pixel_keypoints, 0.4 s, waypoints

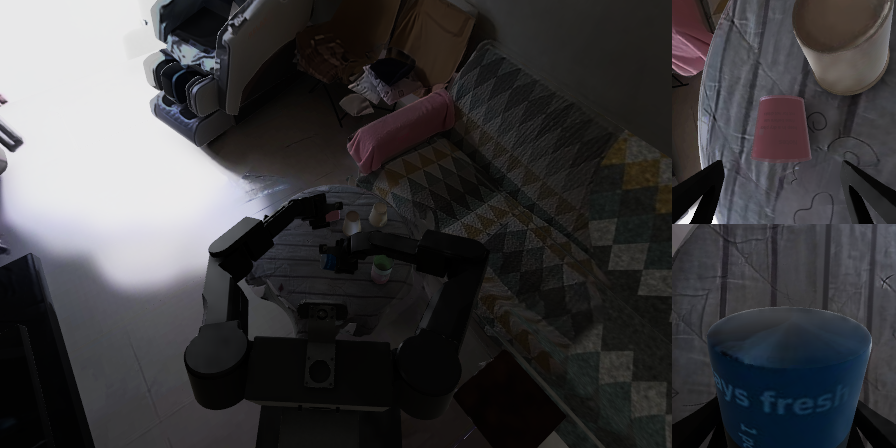R 6 134 1225, -40 41 82, 2 -89 45, 65. L -40 -43 1348, 37 4 93, 15 98 -10, 78. Camera 1234, 0 -51 -86

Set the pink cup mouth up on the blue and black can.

R513554502485574488488544483 L476480500492500501488467500
